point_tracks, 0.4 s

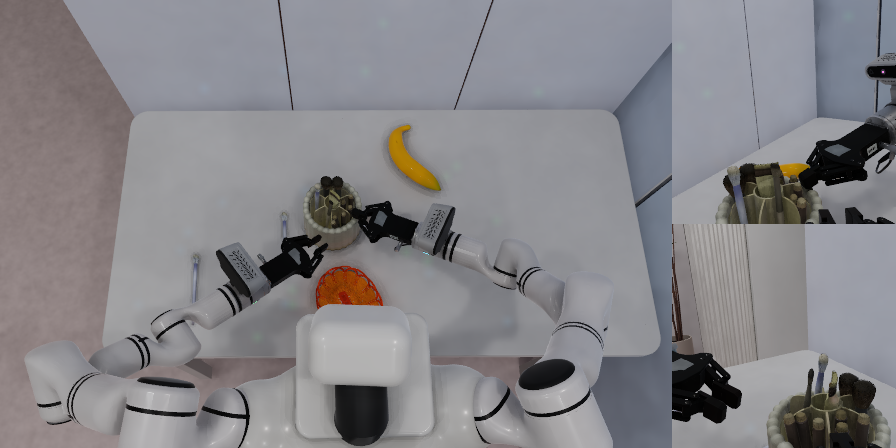R 41 -22 1228, -87 -31 39, 45 -84 32, 0. L -33 40 1178, 75 -46 47, 62 74 -26, 16. Camera 1269, 0 -35 -94
0: (408.5, 231.8, 1.182)
1: (353.5, 217.4, 1.225)
2: (357.7, 209.3, 1.232)
10: (271.0, 274.2, 1.122)
11: (325.0, 250.8, 1.174)
12: (314.0, 237.2, 1.183)

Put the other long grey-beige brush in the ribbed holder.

10: (287.4, 285.5, 1.081)
11: (332.1, 286.8, 1.171)
12: (324.2, 271.0, 1.182)
